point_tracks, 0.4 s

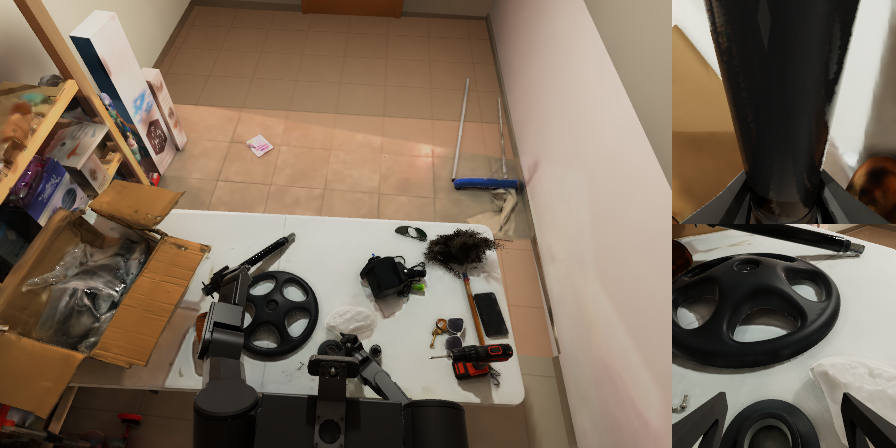R -4 404 1383, -65 -36 68, 72 -57 39, 70. L -447 229 1501, -71 27 65, 47 87 15, 36. Camera 1474, 1 -56 -83
0: (358.8, 363.1, 1.302)
1: (325.1, 351.5, 1.366)
2: (344.1, 333.6, 1.401)
10: (232.9, 279.9, 1.422)
11: (219.2, 292.2, 1.505)
12: (211.4, 279.3, 1.497)

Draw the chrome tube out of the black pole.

0: (364.6, 370.2, 1.315)
1: (329.9, 358.4, 1.369)
2: (346.7, 340.1, 1.404)
10: (240.5, 283.9, 1.418)
11: (218.1, 284.1, 1.487)
12: (216.3, 279.4, 1.480)
